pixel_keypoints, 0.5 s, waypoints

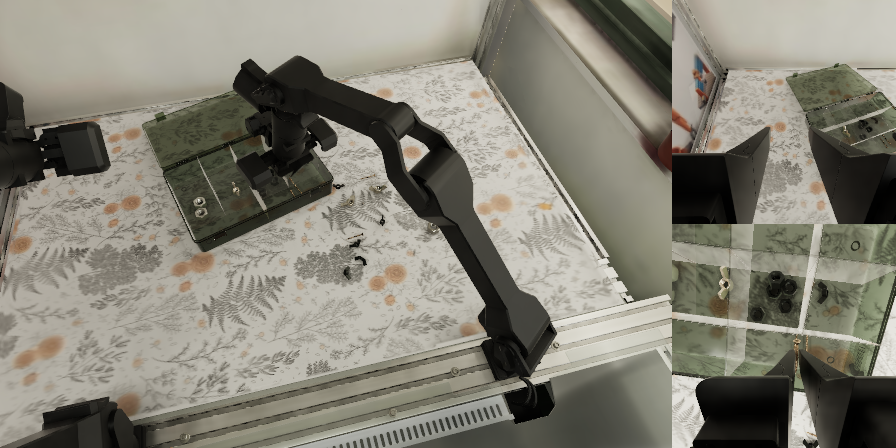R -94 -98 826, -12 43 89, 79 -50 35, 2. L -390 -97 578, -16 -25 95, 98 -17 12, 35. Camera 716, 0 -54 -84

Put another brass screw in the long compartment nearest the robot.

R456388535451442532457436529 L165410500236390500198399501
